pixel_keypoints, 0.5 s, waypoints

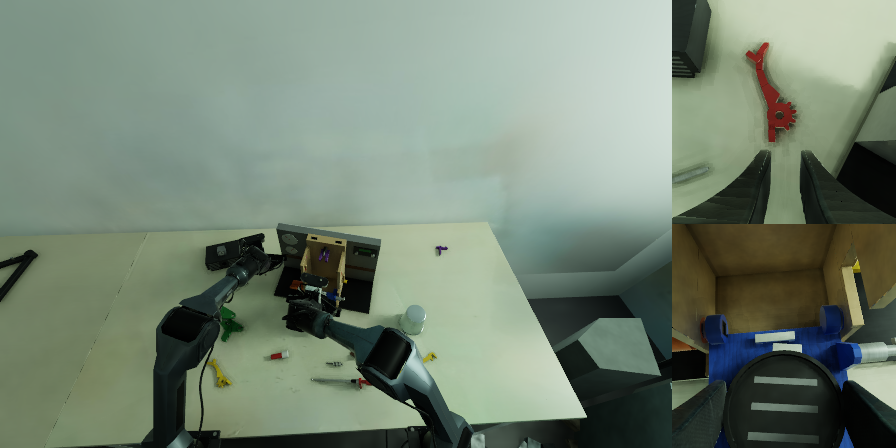R -54 245 928, 16 12 98, 96 23 -18, 71. L -248 141 1013, -14 21 97, 95 -23 18, 20. Camera 936, 1 -66 -75

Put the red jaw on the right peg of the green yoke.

R473627511474614506490621514 L424553515431561510422565510
